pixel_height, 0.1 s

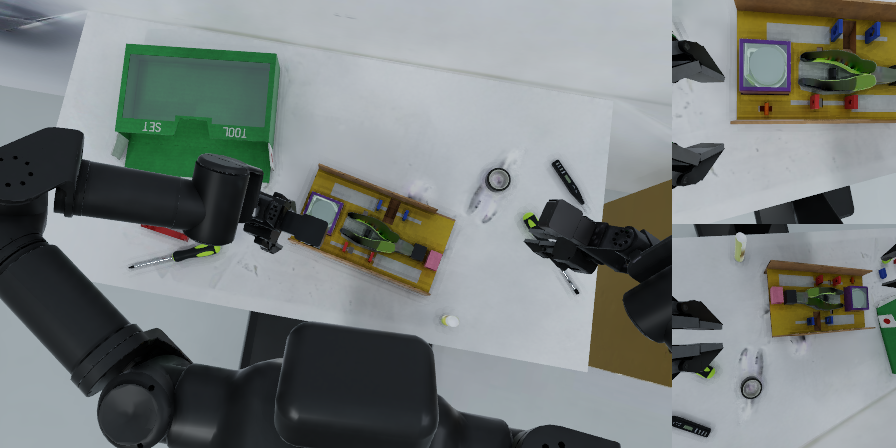R 353 984 108, -38 91 19, 43 -1 90, 14. L -109 1094 140, 18 98 -8, -37 0 -93, 65. Camera 1191, 0 99 14, 100 0 0

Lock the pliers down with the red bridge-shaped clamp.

R537239207500500500501 L248226096502498505501
